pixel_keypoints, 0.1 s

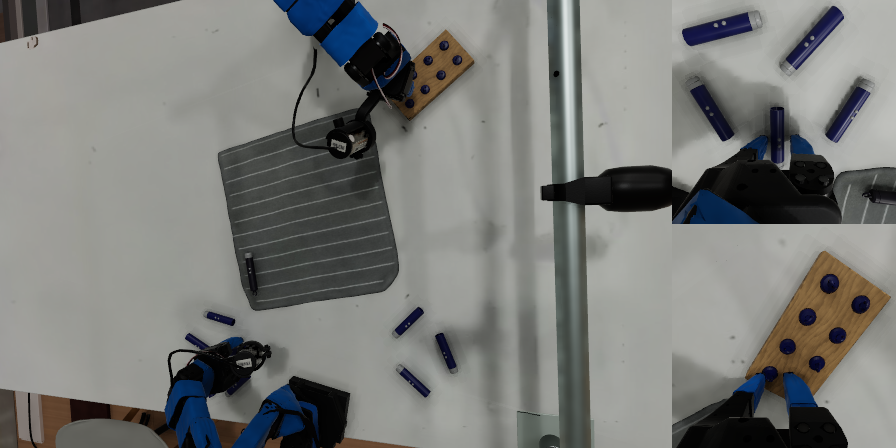R 93 -187 632, 34 -6 94, 89 34 -30, 15. L -163 209 767, 34 -6 94, -29 -96 4, 22. Camera 665, -34 6 -94

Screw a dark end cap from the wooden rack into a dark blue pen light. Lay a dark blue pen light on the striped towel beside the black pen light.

R547268501561299497574304505 L362724503404676502407692503
